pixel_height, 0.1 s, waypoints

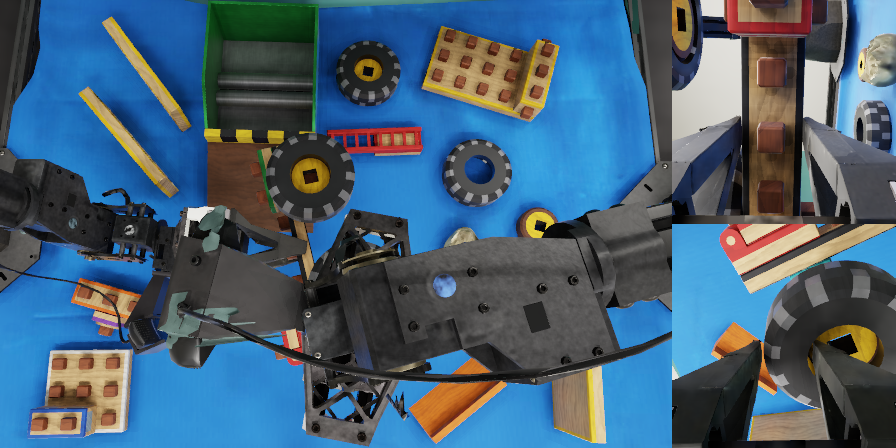R 21 446 10, -3 100 0, 19 1 98, 24. L -35 541 89, 99 -1 -11, 1 100 2, 31. Camera 681, 2 98 21, 100 -2 0

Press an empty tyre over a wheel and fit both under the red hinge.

R339334227501500499488 L290248149498500497486
